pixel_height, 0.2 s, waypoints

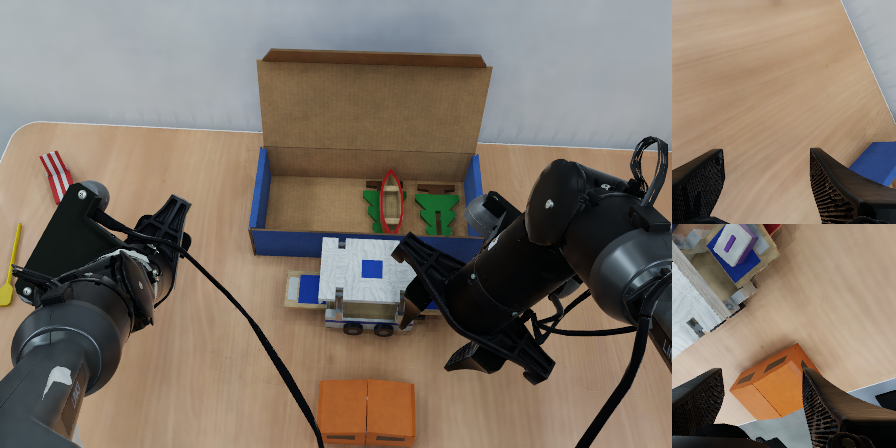R 94 553 244, -33 94 1, 73 26 -63, 53. L -195 577 337, -11 79 61, 48 -49 73, 56. Camera 655, 0 83 56, 100 0 0

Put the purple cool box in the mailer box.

R441321103516451498499 L093210092511520548490
